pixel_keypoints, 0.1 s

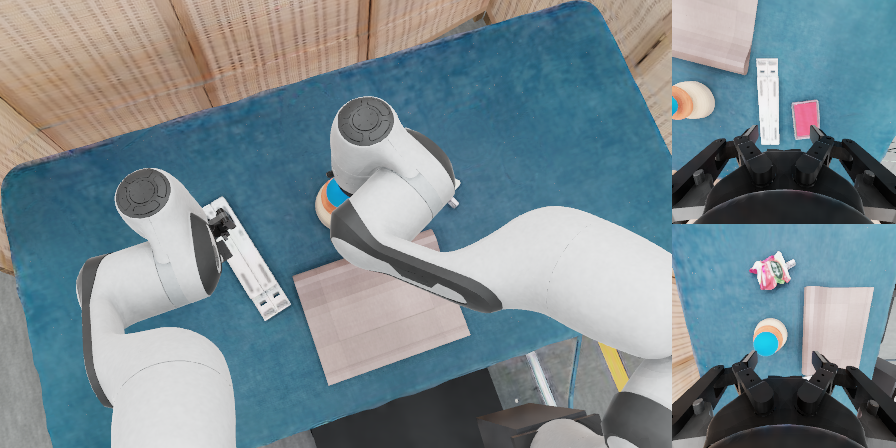R 39 -47 1048, 1 24 97, 31 92 -23, 85. L -237 42 1059, 1 25 97, -84 53 -13, 80. Camera 1206, 0 -25 -97

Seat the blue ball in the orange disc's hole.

R535445482521434485542521483 L350512500343557500390514500
